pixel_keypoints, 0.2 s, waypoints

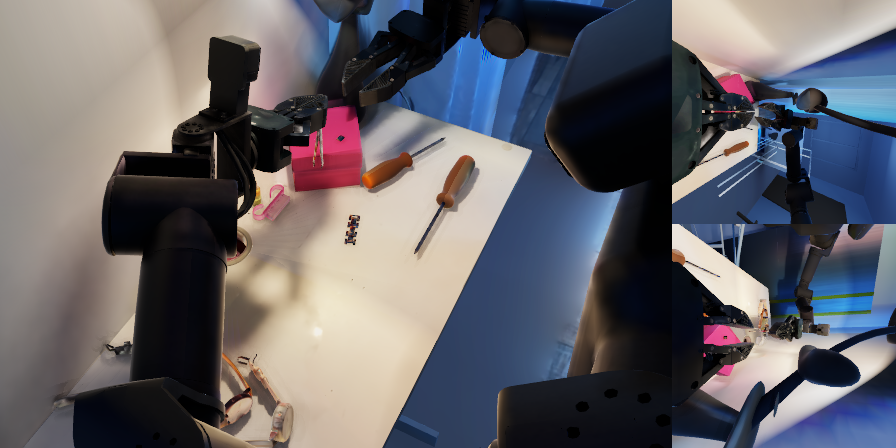R 30 -190 1041, -66 63 -41, -75 -50 44, 28. L -23 -154 967, 51 -39 77, 85 34 -40, 2. Camera 818, -1 -65 -76

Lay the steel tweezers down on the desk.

R587211499550289499522266501 L439375481491348494480345492
